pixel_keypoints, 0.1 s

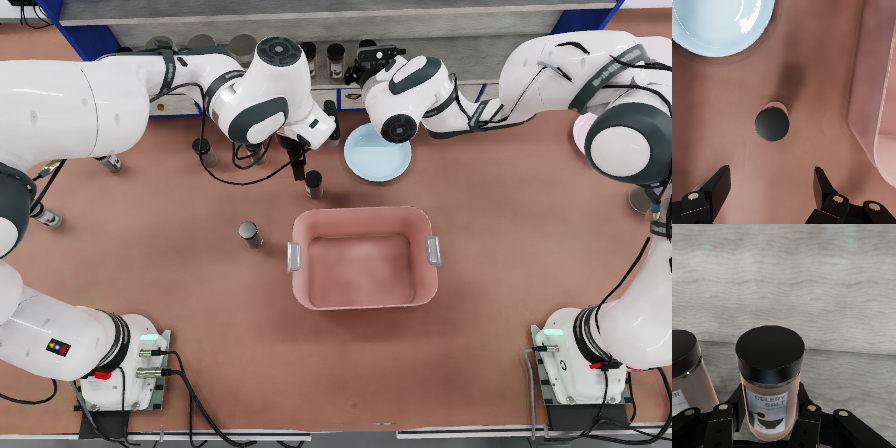R 76 -413 1087, -14 -66 74, 99 -14 6, 43. L -84 -139 977, 1 37 93, 13 92 -37, 72. Camera 1045, -1 -35 -94

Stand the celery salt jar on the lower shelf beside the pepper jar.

R536289510522261509531260506 L468376535478438536467393528
